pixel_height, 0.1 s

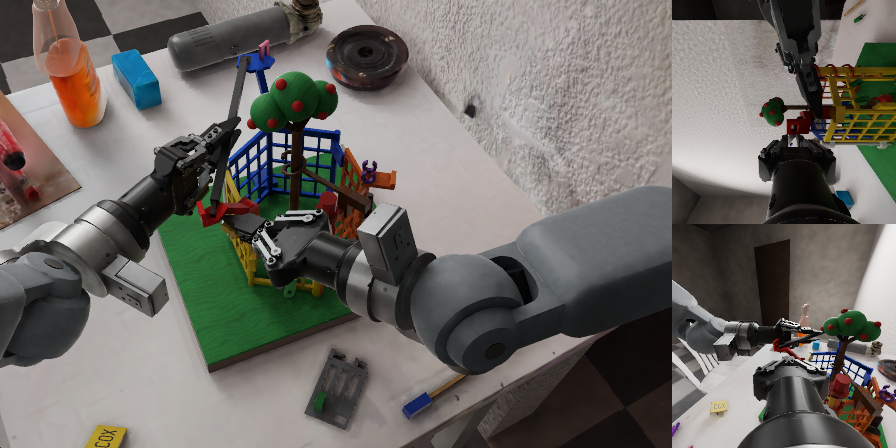R -71 622 442, -76 34 55, 59 1 81, 0. L -73 599 554, 56 3 83, -1 100 -3, 19. Camera 845, 6 81 58, 100 -8 0

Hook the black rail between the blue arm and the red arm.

R229219223 L234126250501500500501
